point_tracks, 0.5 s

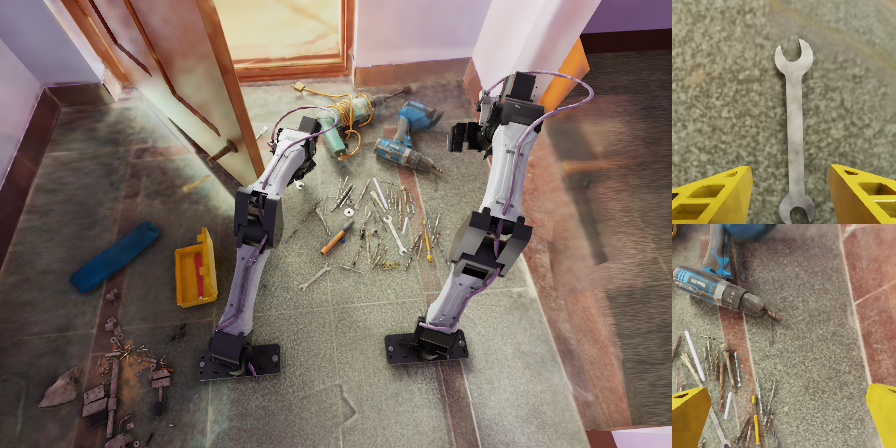R 342 -192 893, 3 -2 100, 100 6 -3, 94. L -137 -153 1136, -27 18 95, 74 -59 32, 44. Camera 964, -1 -47 -88
0: (496.1, 134.2, 0.773)
1: (452.7, 144.1, 0.895)
2: (500.0, 146.7, 0.891)
10: (298.7, 161.5, 1.023)
11: (300.0, 169.1, 1.147)
12: (283.9, 180.5, 1.126)

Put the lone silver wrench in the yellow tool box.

0: (496.0, 134.3, 0.773)
1: (452.6, 144.1, 0.895)
2: (500.0, 146.7, 0.891)
10: (300.2, 167.0, 1.047)
11: (301.4, 173.8, 1.171)
12: (285.7, 185.0, 1.150)
